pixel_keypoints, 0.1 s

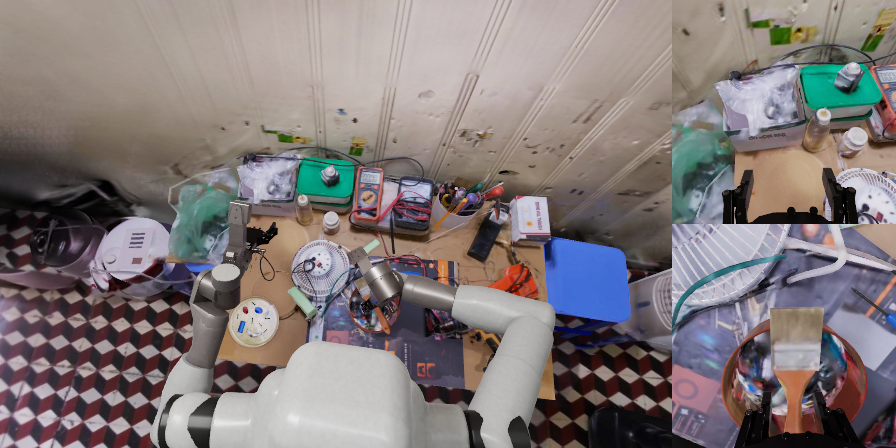R 115 239 1237, 0 39 92, 90 -40 17, 42. L -205 0 1126, 16 -52 84, 98 17 -8, 70. Camera 1308, 0 -38 -92

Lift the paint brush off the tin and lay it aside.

R543607500530627501547614500
